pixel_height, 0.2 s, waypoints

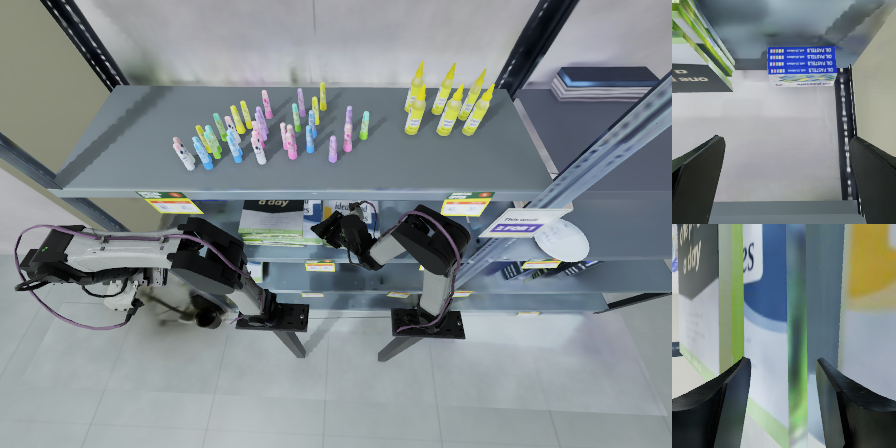R -50 800 475, -59 38 71, 56 83 2, 46. L -455 622 319, -1 87 49, -100 -2 1, 87. Camera 859, 1 85 53, 100 -1 0

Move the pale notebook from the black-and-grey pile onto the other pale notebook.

R315229057501502501501 L154247238
